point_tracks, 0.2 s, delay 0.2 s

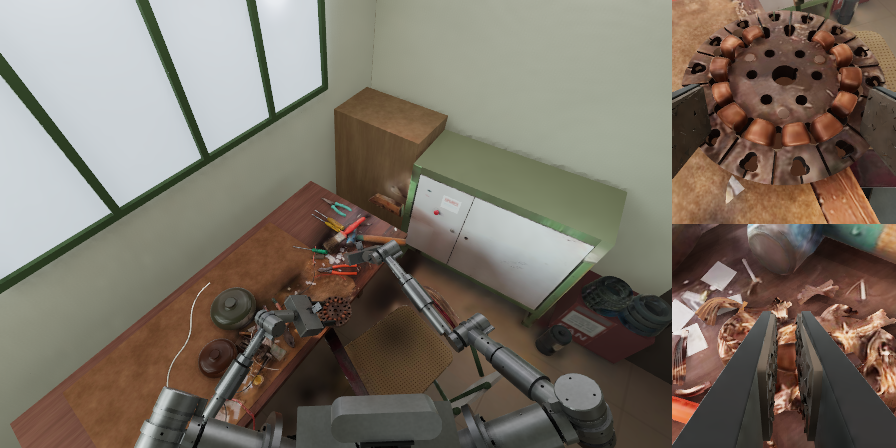R 92 130 1443, -17 3 99, 96 -24 17, 8. L -36 346 1260, 67 15 73, 48 67 -57, 78. Camera 1222, -2 -65 -76
0: (363.7, 255.2, 1.325)
1: (353.8, 254.2, 1.440)
2: (359.8, 252.6, 1.445)
10: (303.6, 315.1, 1.172)
11: (332.6, 324.0, 1.231)
12: (320.9, 303.1, 1.288)

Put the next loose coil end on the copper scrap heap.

0: (363.9, 255.4, 1.325)
1: (352.3, 254.9, 1.439)
2: (361.7, 252.4, 1.447)
10: (304.0, 314.2, 1.171)
11: (332.8, 323.4, 1.230)
12: (321.1, 302.6, 1.287)
